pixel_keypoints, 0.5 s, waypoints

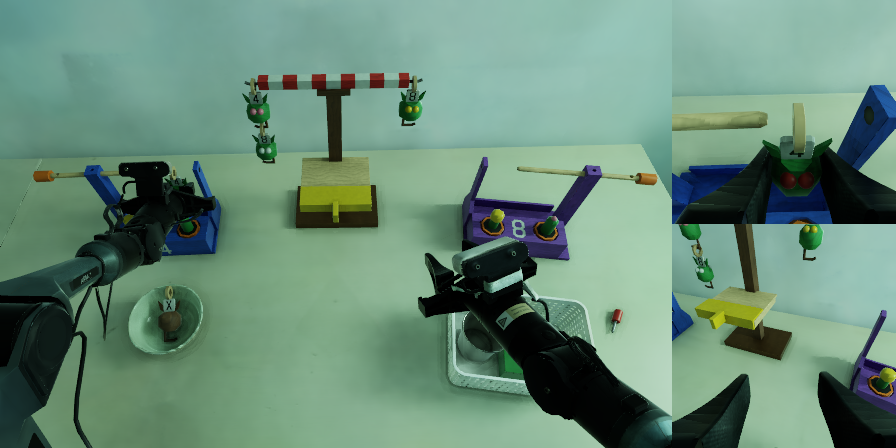R 163 45 628, -32 -50 80, 93 -31 18, 53. L -295 -65 832, -1 -44 90, 100 -3 0, 36. Camera 766, -2 -56 -83

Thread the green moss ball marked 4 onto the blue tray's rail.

R666630500590561499637534501 L322486510355444508330445507
